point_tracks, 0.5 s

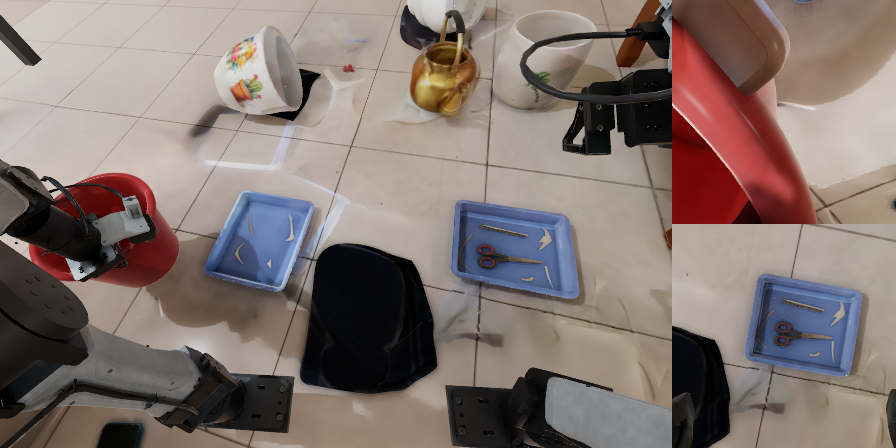R 319 -96 348, 12 7 99, 99 -1 -12, 98. L -406 70 579, -1 41 91, 61 73 -32, 5. Camera 712, -9 -52 -85
0: (747.5, 83.9, 0.229)
1: (562.8, 140.8, 0.355)
2: (678.8, 136.7, 0.340)
10: (69.6, 237.6, 0.469)
11: (122.0, 266.3, 0.575)
12: (116.8, 255.9, 0.583)

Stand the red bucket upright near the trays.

0: (747.6, 83.9, 0.229)
1: (562.9, 140.8, 0.355)
2: (678.9, 136.6, 0.340)
10: (99.3, 232.1, 0.439)
11: (149.5, 263.8, 0.544)
12: (147.5, 254.1, 0.552)
